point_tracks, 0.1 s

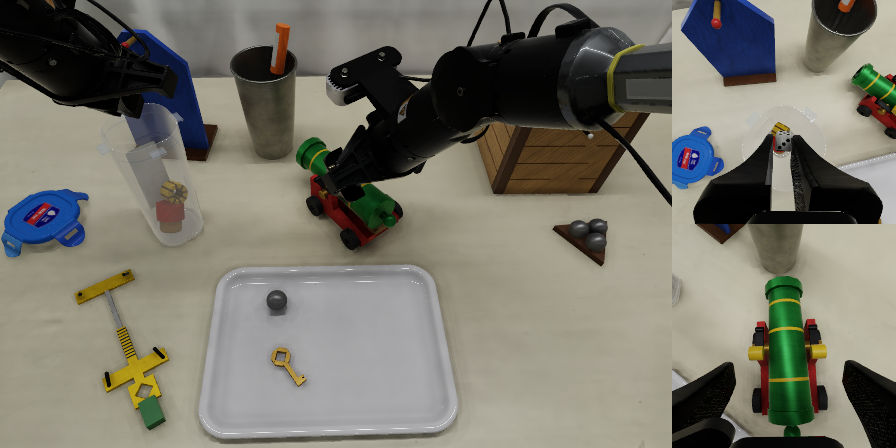R 33 -69 547, -36 17 92, 79 -46 39, 85. L -208 -120 454, 9 16 98, 98 17 -12, 12. Camera 484, 2 -63 -78
0: (416.4, 130.2, 0.436)
1: (328.4, 185.2, 0.526)
2: (397.1, 148.2, 0.567)
10: (34.7, 32.3, 0.336)
11: (139.2, 104.3, 0.452)
12: (109.4, 99.7, 0.455)

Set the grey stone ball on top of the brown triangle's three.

0: (407.2, 136.7, 0.422)
1: (318.2, 194.2, 0.511)
2: (388.1, 154.3, 0.553)
10: (34.9, 32.3, 0.336)
11: (148.8, 106.0, 0.451)
12: (100.2, 98.5, 0.457)
